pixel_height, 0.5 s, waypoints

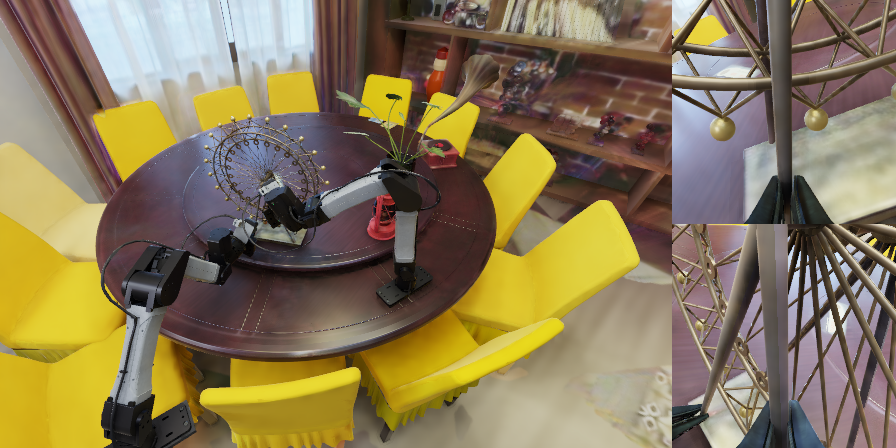R -208 627 825, -50 29 81, 78 -24 57, 7. L -295 753 838, 31 14 94, 89 32 -34, 7. Camera 861, 0 65 76, 100 0 0

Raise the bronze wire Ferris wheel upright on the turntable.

R272204234498498501535 L253231108498499500493
